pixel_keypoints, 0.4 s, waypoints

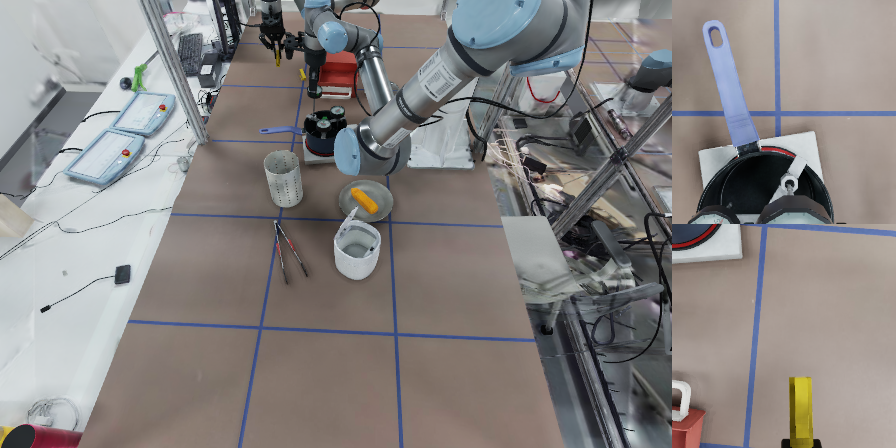R -242 -705 1441, 0 57 82, -100 5 -4, 15. L -82 -495 1273, -9 53 85, 5 -85 53, 56. Camera 1017, 0 -57 -82

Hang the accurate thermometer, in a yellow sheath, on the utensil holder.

R438204500445248500440249500 L478250492478291485477301501
